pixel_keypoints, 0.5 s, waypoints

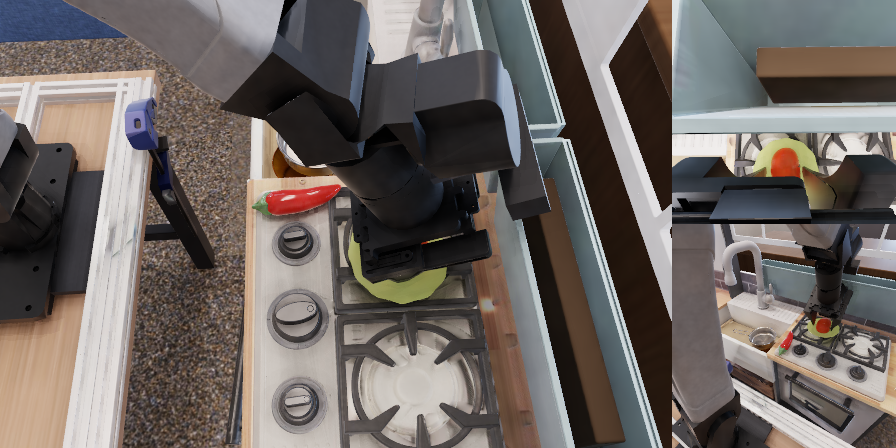R 56 23 512, 45 38 81, 6 89 -45, 55. Camera 506, 0 -45 -89

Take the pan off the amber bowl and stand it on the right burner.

R475334425538401437528506446
